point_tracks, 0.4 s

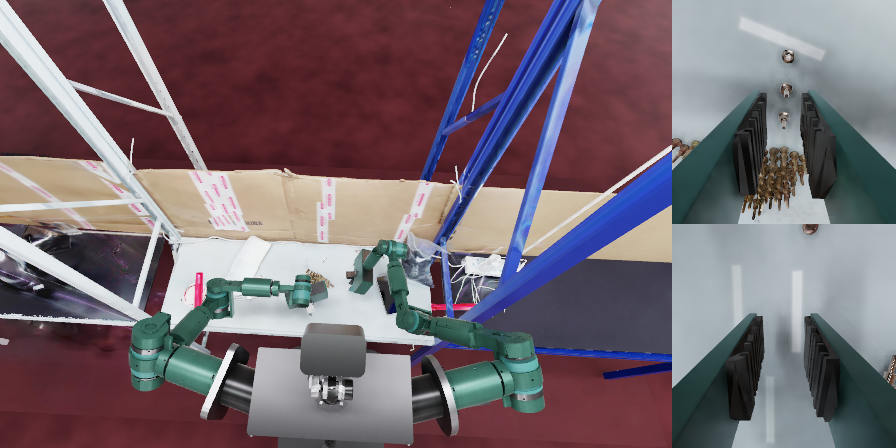R 67 255 1523, -32 59 74, 4 -77 63, 23. L -107 316 1466, 0 46 89, -96 26 -14, 19. Camera 1517, 1 -46 -89
0: (363.3, 271.6, 1.434)
1: (352.2, 290.7, 1.510)
2: (352.4, 281.6, 1.537)
10: (306.7, 295.2, 1.359)
11: (304.0, 305.4, 1.463)
12: (313.6, 302.5, 1.469)

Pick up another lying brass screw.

0: (363.1, 263.1, 1.447)
1: (358.3, 279.6, 1.539)
2: (360.3, 270.4, 1.561)
10: (306.2, 295.6, 1.362)
11: (303.4, 305.8, 1.466)
12: (312.9, 303.0, 1.471)
